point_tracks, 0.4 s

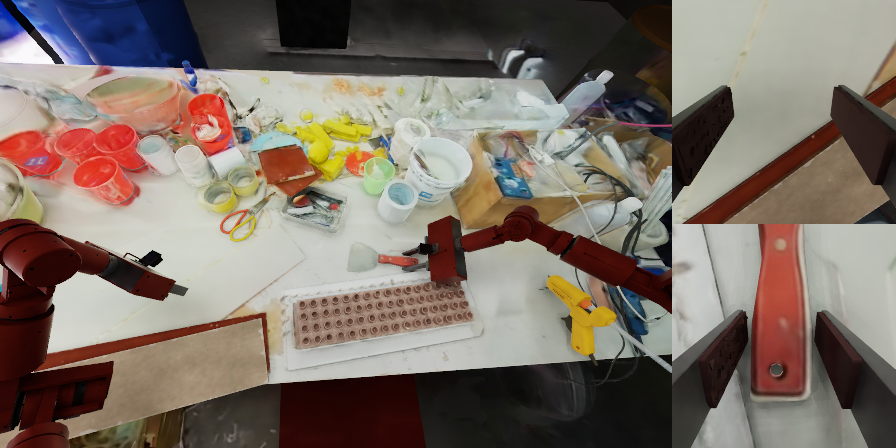R 215 111 775, -55 33 77, 11 -88 46, 41. L -392 146 613, 10 42 90, 92 32 -25, 60. Camera 739, 7 -45 -89
0: (442.0, 251.0, 0.682)
1: (407.7, 270.9, 0.761)
2: (407.4, 251.7, 0.789)
10: (130.0, 272.8, 0.505)
11: (184.0, 292.0, 0.603)
12: (158.7, 279.3, 0.623)

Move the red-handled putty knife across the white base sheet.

0: (441.7, 250.5, 0.683)
1: (407.3, 263.8, 0.770)
2: (407.2, 257.5, 0.780)
10: (130.0, 272.8, 0.505)
11: (184.2, 292.0, 0.603)
12: (158.6, 279.3, 0.623)
